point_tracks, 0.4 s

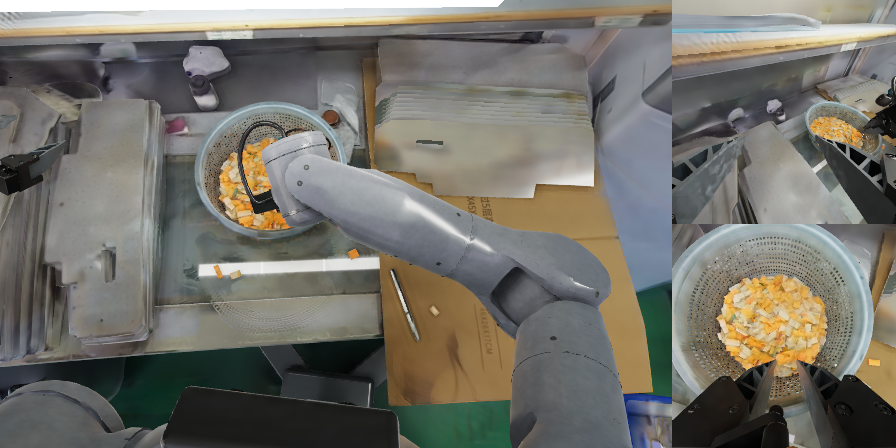R -69 -46 776, -11 2 99, 94 -32 12, 23. L -398 -115 602, 38 -50 78, 89 44 -15, 83. Camera 824, 0 -33 -94
0: (297.6, 190.4, 0.657)
1: (283.3, 201.1, 0.774)
2: (307.5, 193.1, 0.779)
10: (-61.4, 174.6, 0.509)
11: (65.6, 152.6, 0.594)
12: (4.5, 120.9, 0.610)

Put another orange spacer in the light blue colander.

0: (350.8, 226.8, 0.634)
1: (325.1, 233.4, 0.749)
2: (351.9, 222.0, 0.756)
